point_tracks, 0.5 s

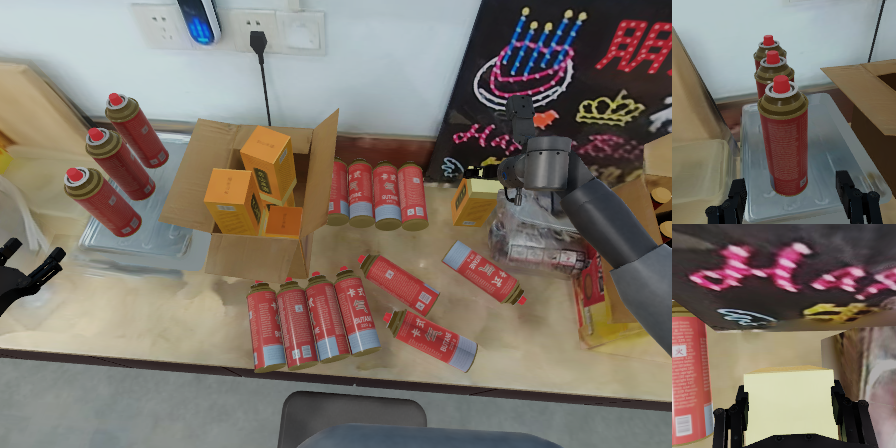R 327 -107 823, 3 -7 100, 100 5 -3, 62. L -479 41 598, 21 -75 63, 98 19 -10, 71. Camera 837, 0 -47 -88
0: (508.5, 171.4, 0.703)
1: (466.2, 174.4, 0.824)
2: (504.1, 176.3, 0.822)
10: (-26.1, 318.4, 0.523)
11: (61.1, 255.6, 0.593)
12: (9.6, 244.5, 0.602)

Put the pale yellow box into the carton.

0: (537.4, 119.3, 0.575)
1: (489.7, 128.5, 0.693)
2: (512.7, 128.6, 0.694)
10: (-26.1, 318.4, 0.523)
11: (61.4, 255.6, 0.593)
12: (9.2, 244.4, 0.603)
